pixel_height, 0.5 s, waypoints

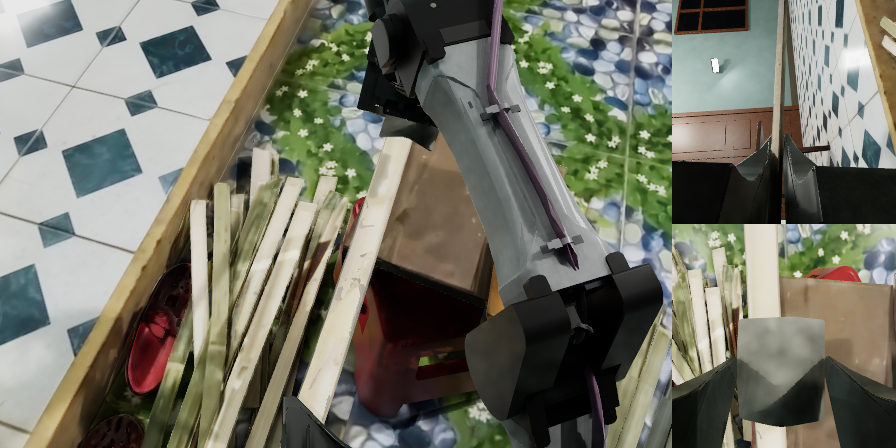R 93 510 467, 21 77 60, 95 -1 -32, 65. L -36 560 136, -5 8 100, -5 100 -9, 6. Camera 602, 0 85 52, 100 0 0

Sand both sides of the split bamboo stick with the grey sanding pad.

R415113089499500500486 L303410041499503500494
